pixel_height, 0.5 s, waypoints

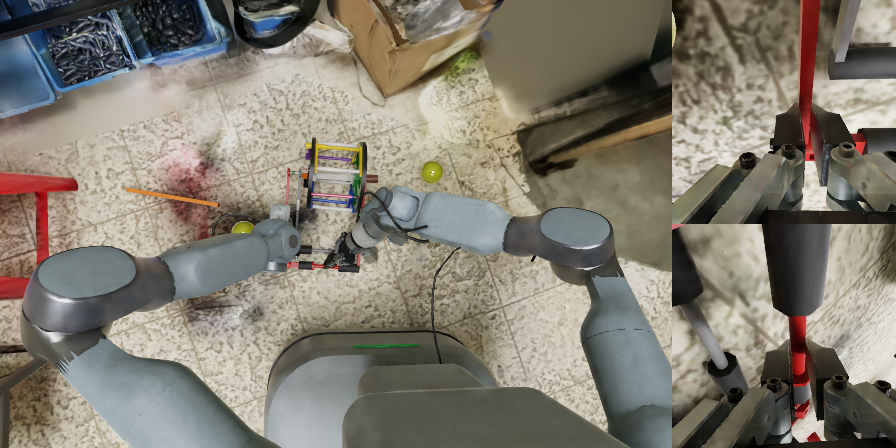R 63 1040 -68, -53 69 -49, -5 -60 -80, 10. L -52 1039 -34, 1 99 -11, 100 -2 -6, 7. Camera 1105, 9 100 5, 100 -9 0

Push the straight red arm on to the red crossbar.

R326266065500500500490 L287254066499500500493
